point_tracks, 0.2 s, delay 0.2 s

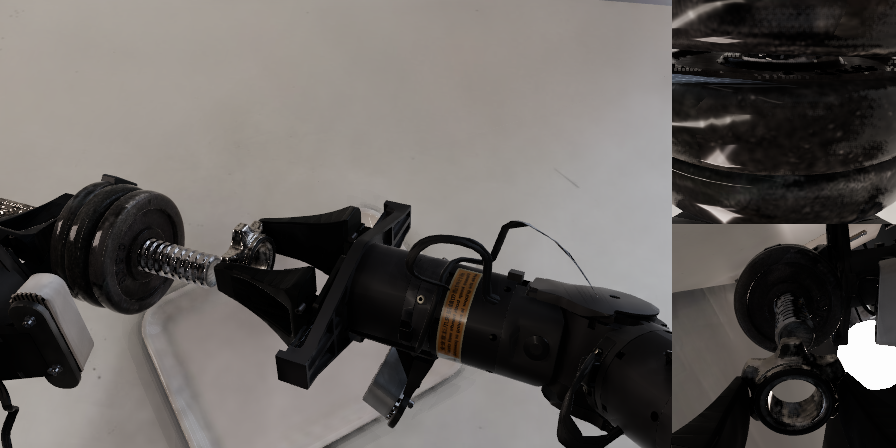R -53 24 482, -91 -21 36, -42 54 -73, 46. L -207 0 568, 42 -61 67, 11 77 63, 23. Camera 647, 0 -48 -88
0: (427.7, 305.0, 0.439)
1: (280.5, 232.3, 0.506)
2: (231.2, 289.0, 0.458)
10: (-44.7, 332.0, 0.488)
11: (82.3, 244.1, 0.582)
12: (63.6, 202.2, 0.555)

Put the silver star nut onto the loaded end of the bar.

0: (405.3, 315.4, 0.450)
1: (260.7, 252.5, 0.516)
2: (219.3, 295.8, 0.474)
10: (-48.6, 325.0, 0.479)
11: (77.0, 216.8, 0.557)
12: (66.2, 197.6, 0.544)
